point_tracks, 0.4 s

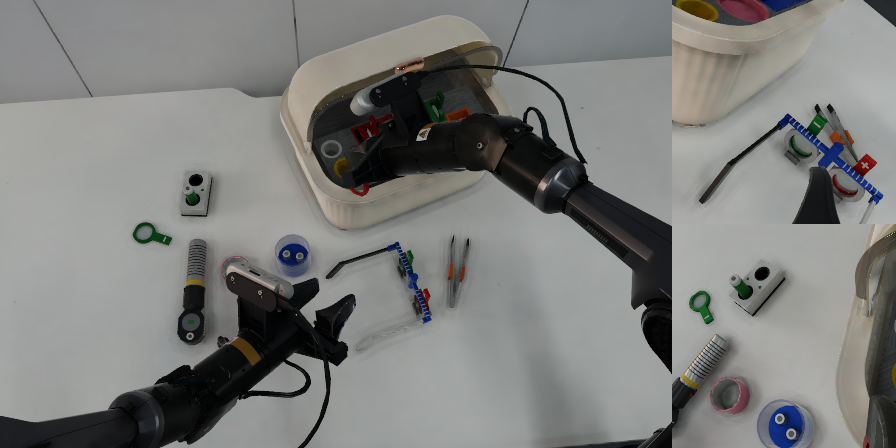R 28 -91 779, -61 -2 79, 71 -45 54, 6. L -10 93 742, 64 -43 63, 76 28 -59, 55. Camera 896, 0 -44 -90
0: (422.3, 148.8, 0.684)
1: (350.3, 160.0, 0.772)
2: (363.7, 152.5, 0.786)
10: (260.4, 350.0, 0.667)
11: (351.1, 306.9, 0.720)
12: (307.2, 286.5, 0.764)

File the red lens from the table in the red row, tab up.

0: (437.0, 142.0, 0.715)
1: (378.5, 111.1, 0.800)
2: (392.6, 105.7, 0.806)
10: (192.1, 390.5, 0.611)
11: (291.2, 332.9, 0.670)
12: (239.5, 297.2, 0.694)
